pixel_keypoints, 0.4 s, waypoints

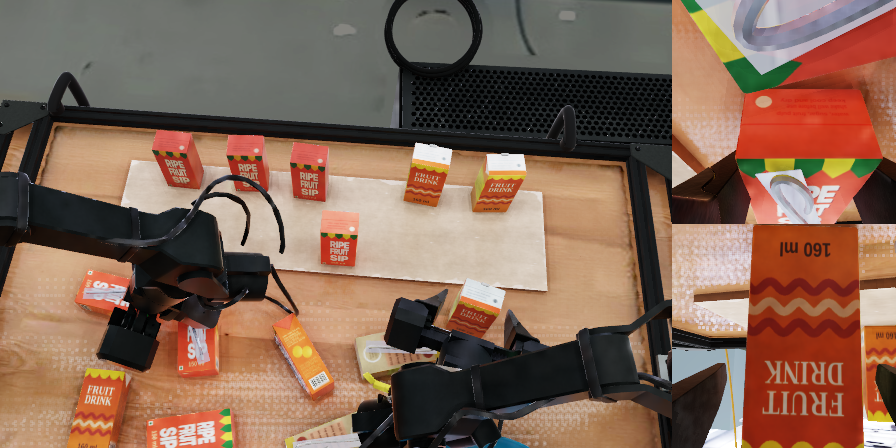R 171 101 810, 30 -52 80, -94 -30 15, 75. L -263 100 866, -49 26 83, -23 88 -41, 41. Camera 848, 1 -42 -91

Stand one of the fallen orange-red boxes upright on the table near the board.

R632742442682657457602607446 L324589500293640503306588497
